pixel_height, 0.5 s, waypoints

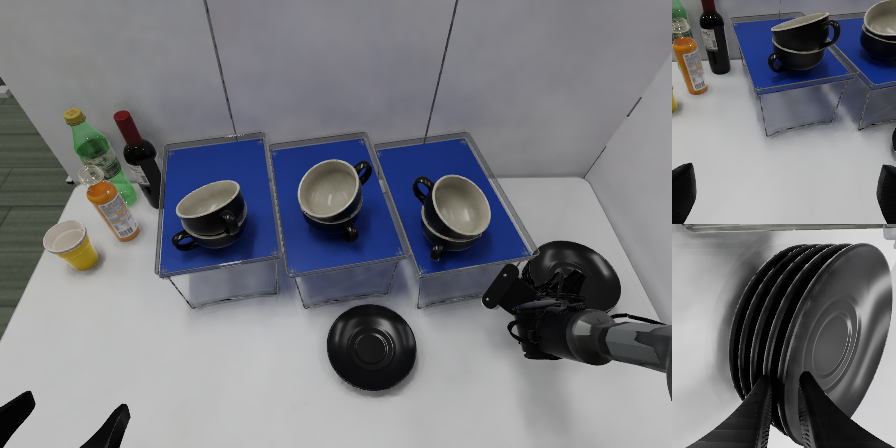R 366 654 338, 50 69 52, 48 -72 49, 15. L -272 461 115, 13 44 89, 99 -4 -13, 101. Camera 732, 0 79 61, 100 0 0

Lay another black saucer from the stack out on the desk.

R555303078500499500485 L070413272
